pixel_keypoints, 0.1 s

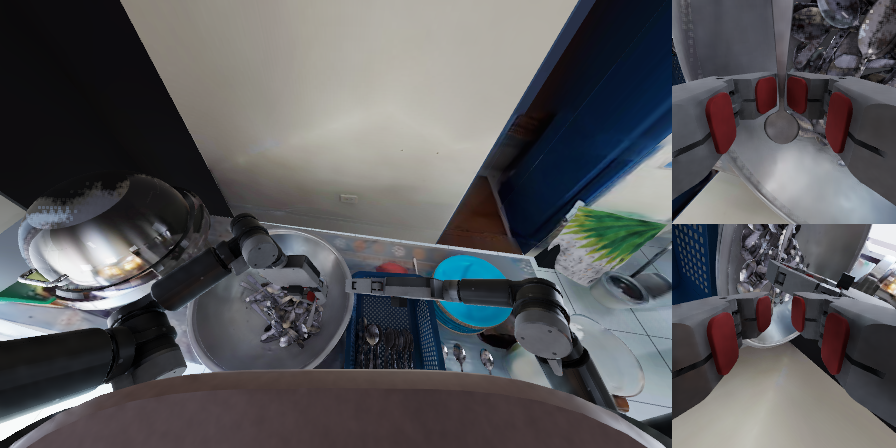R 49 185 674, -73 15 67, -68 -30 -67, 29. L -64 262 792, 32 62 72, -93 5 37, 12. Base. Head 0 50. Camera 892, 0 -63 -77

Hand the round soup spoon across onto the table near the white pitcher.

R552595500523595504510592495 L466587504480609500485609505 B500500500
